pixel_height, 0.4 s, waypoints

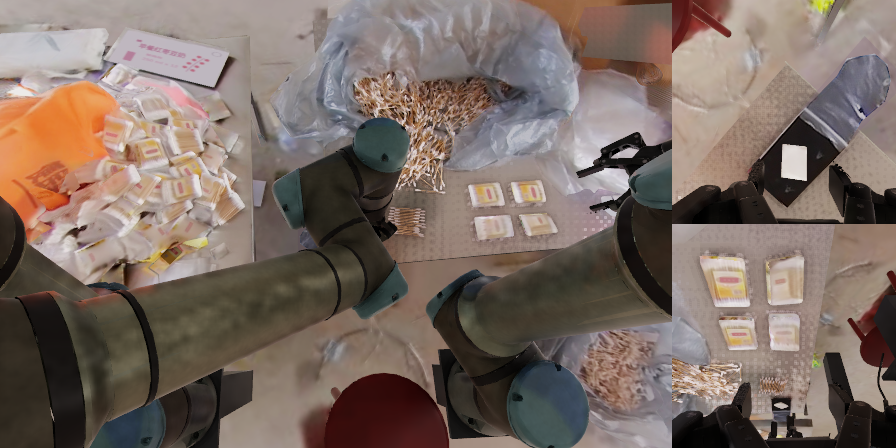R 480 579 286, -64 77 -5, 8 0 -100, 66. L 69 707 260, 0 100 -1, -71 1 70, 56. Camera 762, 2 94 35, 100 -2 0

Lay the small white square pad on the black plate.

R589191183500500500500 L366211138500500500501
